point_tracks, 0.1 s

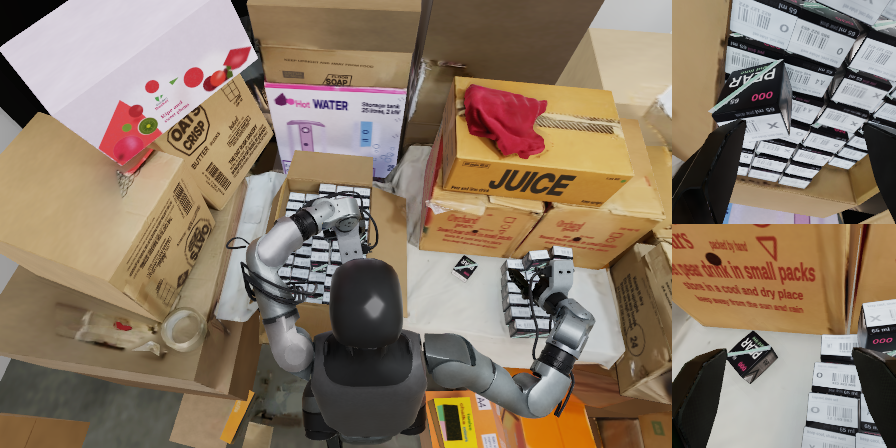R 450 113 962, -21 -50 84, 97 2 25, 68. L 17 30 999, -2 33 94, -98 18 -9, 66. Camera 1077, -2 -47 -88
0: (558.8, 305.4, 0.861)
1: (509.2, 271.5, 0.950)
2: (540.6, 271.3, 0.973)
10: (345.3, 219.5, 0.886)
11: (325.9, 239.4, 0.996)
12: (360.0, 233.1, 1.003)

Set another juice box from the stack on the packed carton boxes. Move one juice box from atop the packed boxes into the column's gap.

0: (580.7, 307.1, 0.862)
1: (536.5, 272.8, 0.966)
2: (572.4, 276.2, 0.970)
10: (355.7, 213.8, 0.888)
11: (334.9, 236.7, 0.994)
12: (367.1, 225.7, 1.008)
